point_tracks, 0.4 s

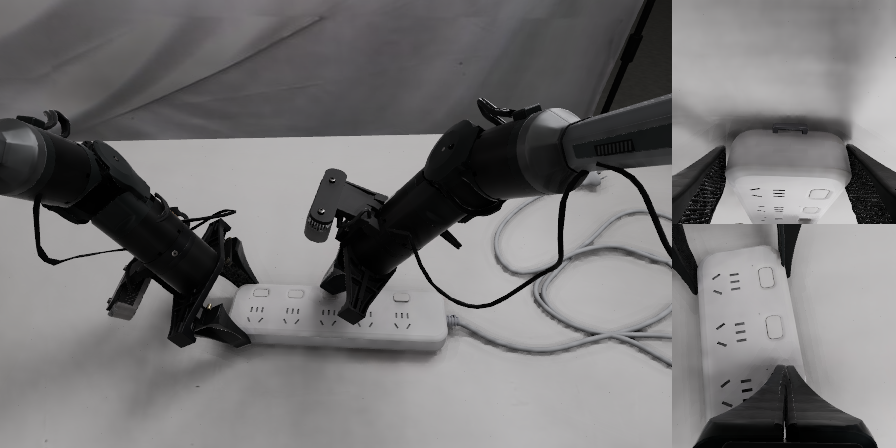R -4 68 537, -54 52 67, 24 -66 71, 0. L -112 100 548, 54 64 55, 4 -67 74, 73. Camera 465, -2 -73 -68
0: (396.6, 230.3, 0.457)
1: (330.0, 289.2, 0.530)
2: (334.3, 276.3, 0.544)
10: (167.5, 246.7, 0.482)
11: (249.0, 279.0, 0.582)
12: (234.1, 342.4, 0.513)

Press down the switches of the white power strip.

0: (399.2, 249.8, 0.467)
1: (332.8, 305.4, 0.539)
2: (336.8, 292.3, 0.553)
10: (167.5, 246.7, 0.481)
11: (246.0, 291.6, 0.567)
12: (237.7, 327.1, 0.528)
